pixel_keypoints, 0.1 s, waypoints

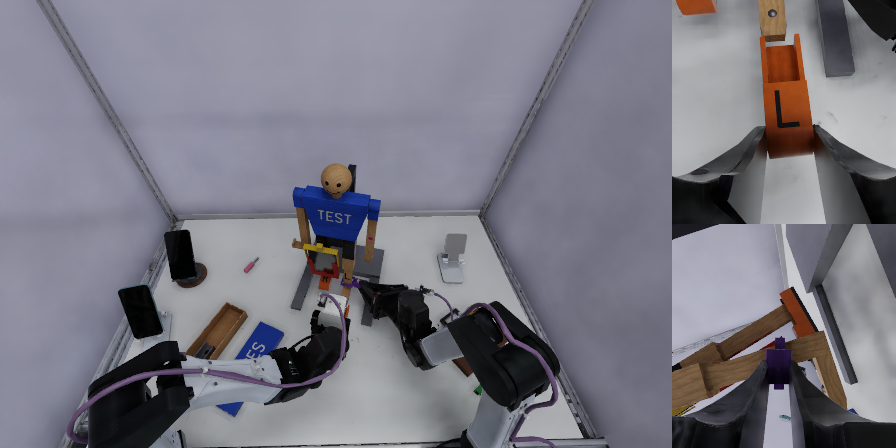R 80 172 859, -37 -44 81, -9 89 44, 15. L 2 269 787, 29 -30 91, 95 18 -24, 32. Camera 836, 0 -69 -72

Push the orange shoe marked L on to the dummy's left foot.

R551636500530588504528597496 L484711504503663509495659499
